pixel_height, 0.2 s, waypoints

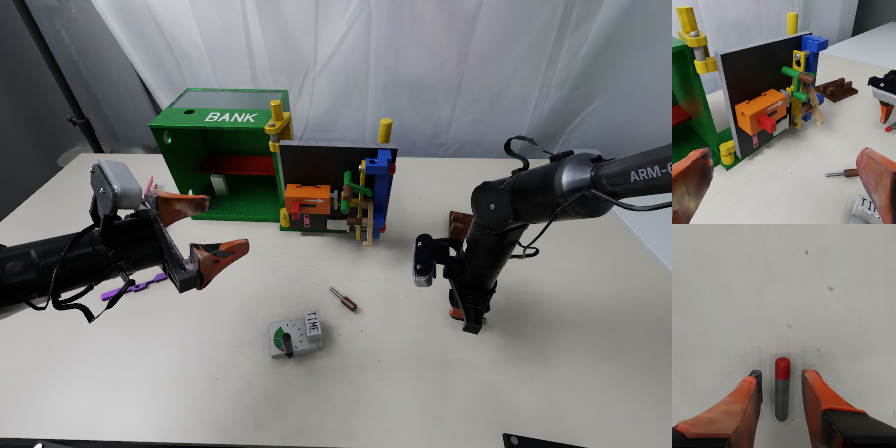R 203 447 267, 3 100 -1, 29 0 96, 29. L -159 286 292, 73 27 63, 65 2 -76, 99. Camera 481, 0 70 72, 100 0 0

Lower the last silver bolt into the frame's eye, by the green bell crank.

R458311018500499500499 L218224196500500501501
